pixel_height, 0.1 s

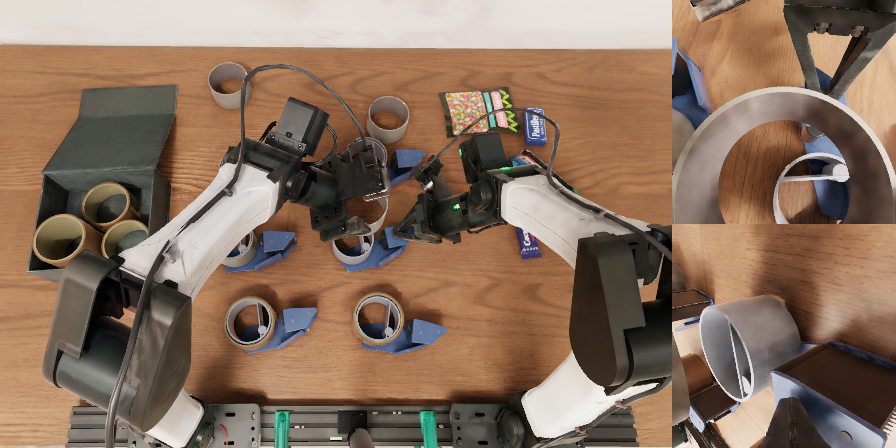R 117 713 238, -72 70 -3, 70 72 3, 0. L 45 649 260, 66 75 6, 12 -2 -99, 80. Camera 777, 1 94 33, 100 -1 0

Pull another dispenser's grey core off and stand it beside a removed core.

R401238052497500495501 L351164129498489500483
